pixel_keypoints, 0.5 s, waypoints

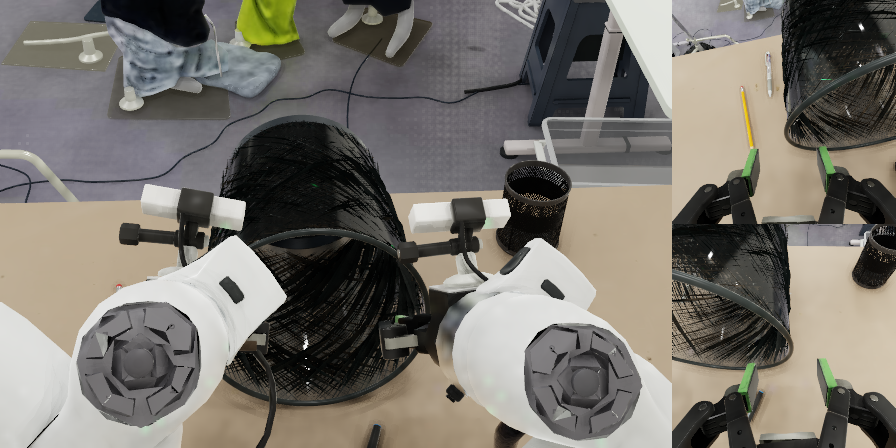R 96 96 869, -15 1 99, 98 -11 15, 57. L -133 96 845, -7 6 100, 99 9 6, 57. Camera 799, 0 -75 -67

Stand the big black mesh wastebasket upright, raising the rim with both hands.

R628660523563646522626635519 L349658524395650520328642521
